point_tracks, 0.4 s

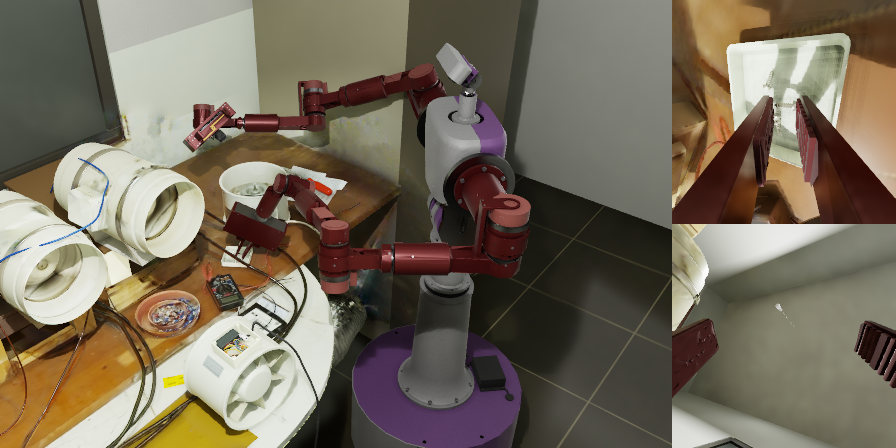R -335 -279 1893, 29 1 -96, 69 -70 20, 92. L -278 84 2020, -43 65 62, 90 39 21, 14. Camera 1235, 0 -83 -56
0: (209.0, 127.7, 2.008)
1: (199.1, 136.1, 1.882)
2: (228.7, 108.9, 1.904)
10: (255.9, 226.1, 1.945)
11: (246.4, 255.0, 2.023)
12: (235.8, 250.5, 2.016)

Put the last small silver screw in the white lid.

10: (255.9, 226.1, 1.945)
11: (248.8, 255.9, 2.025)
12: (233.4, 249.6, 2.015)
